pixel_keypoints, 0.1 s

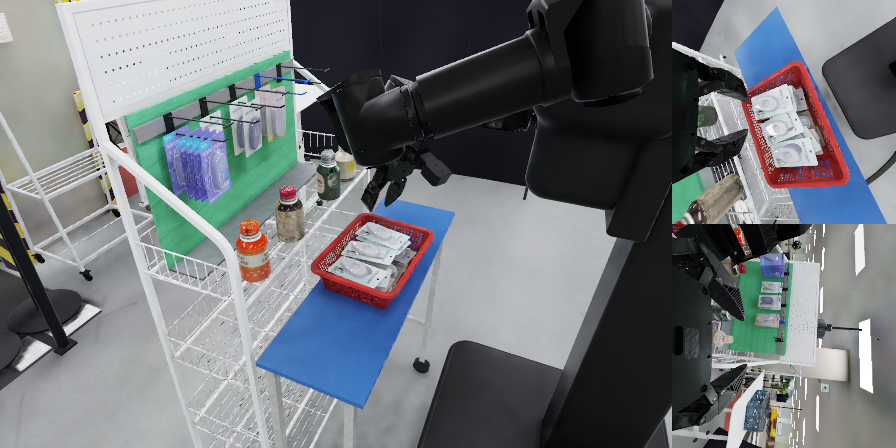R 205 -320 1129, -96 -21 20, 29 -59 76, 89. L 104 -41 1122, -25 71 66, -76 28 -58, 54. Camera 618, 0 -84 -54

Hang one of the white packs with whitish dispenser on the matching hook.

L559420504532482501554470505
